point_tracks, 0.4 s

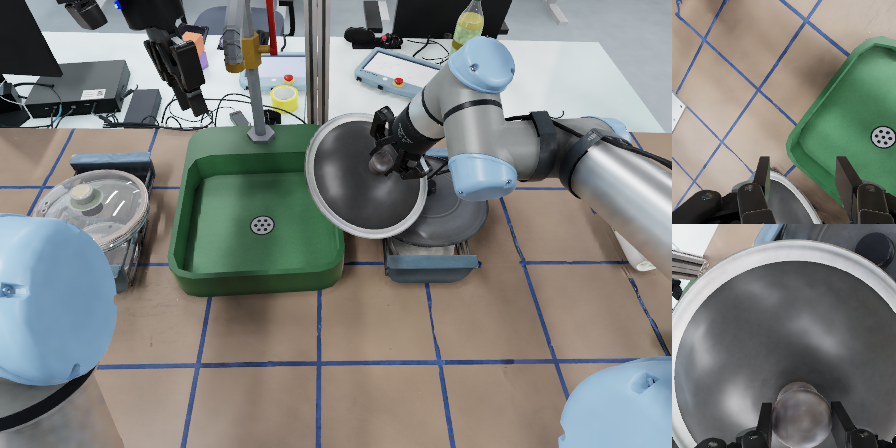R 89 -119 825, -31 26 91, 58 82 -3, 42. L -210 -174 644, 21 80 57, -60 -35 72, 46. Camera 869, 3 -62 -79
0: (413.8, 132.3, 0.715)
1: (373.8, 147.4, 0.826)
2: (393.0, 174.3, 0.824)
10: (156.7, 18.3, 0.576)
11: (184.7, 101.8, 0.668)
12: (201.4, 109.0, 0.620)

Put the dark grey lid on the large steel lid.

0: (445.3, 112.8, 0.820)
1: (429.0, 156.7, 0.920)
2: (437.1, 162.4, 0.910)
10: (156.6, 18.3, 0.576)
11: (184.6, 101.8, 0.668)
12: (201.4, 109.0, 0.620)
